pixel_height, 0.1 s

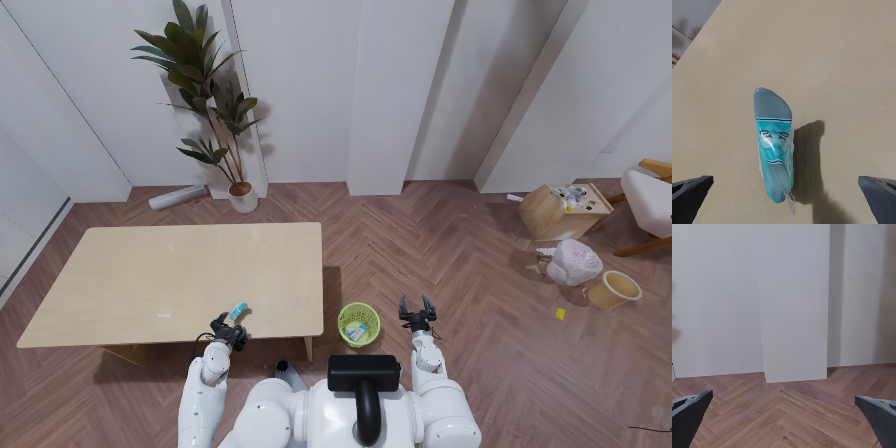R 354 1138 507, -1 12 99, 100 6 0, 85. L -368 1116 389, -1 63 77, 67 58 -47, 84. Camera 1214, 2 78 62, 100 -2 0

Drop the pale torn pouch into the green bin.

R414299076 L231325098500499502501
